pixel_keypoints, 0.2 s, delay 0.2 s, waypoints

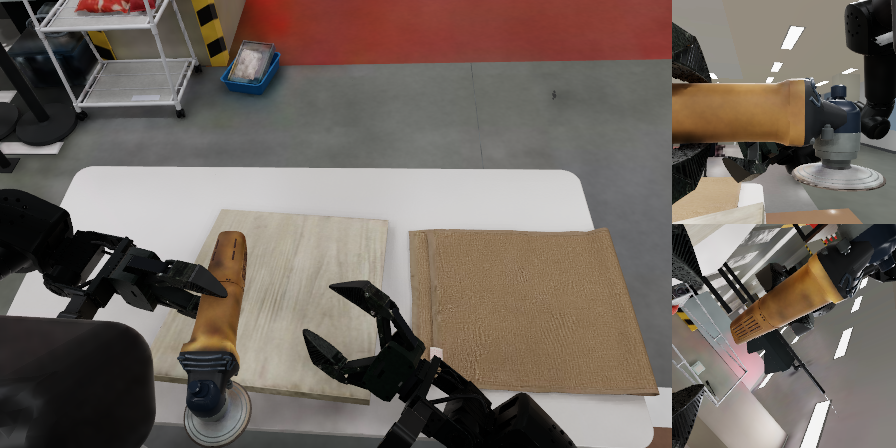R -35 110 706, -80 -56 20, 44 -79 -43, 85. L -145 106 684, 95 19 -25, 7 63 77, 50. Camera 886, -7 -59 -80

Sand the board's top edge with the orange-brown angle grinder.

R539659501453643508468562478 L319587500397624477392609524
